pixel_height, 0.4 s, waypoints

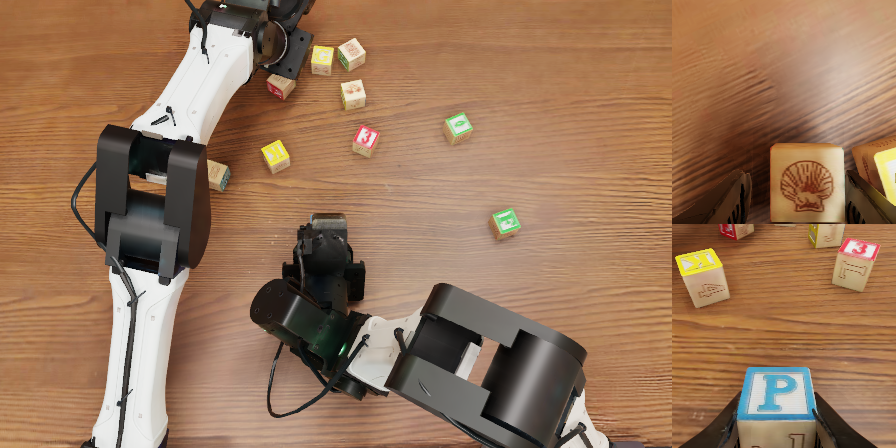R -16 872 276, -3 42 91, 100 1 3, 29. L -65 865 554, 22 87 45, 91 -1 -42, 40. Camera 893, 0 95 31, 100 0 0

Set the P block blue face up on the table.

R323233018500500500524 L290051023500500500499
